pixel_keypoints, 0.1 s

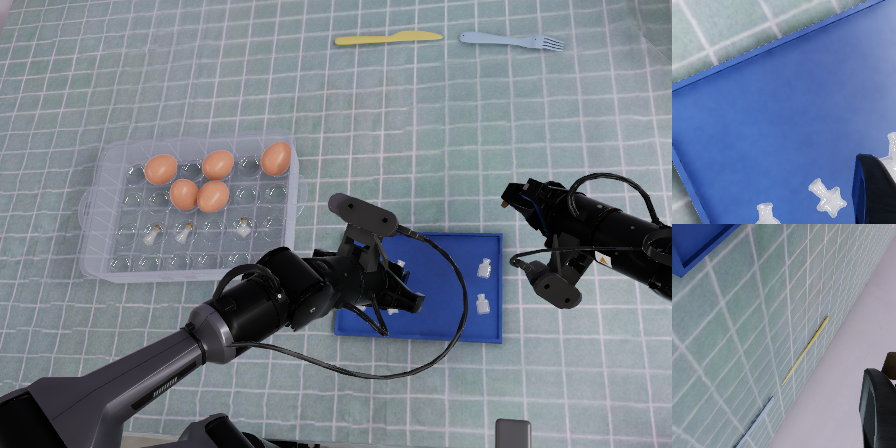R 211 -31 770, -52 -34 78, -68 -38 -62, 7. L 72 63 817, 53 1 85, 79 34 -50, 19. Camera 863, -21 -38 -90

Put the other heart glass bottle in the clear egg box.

R740516517658470507648462510 L509589497574584496551567494
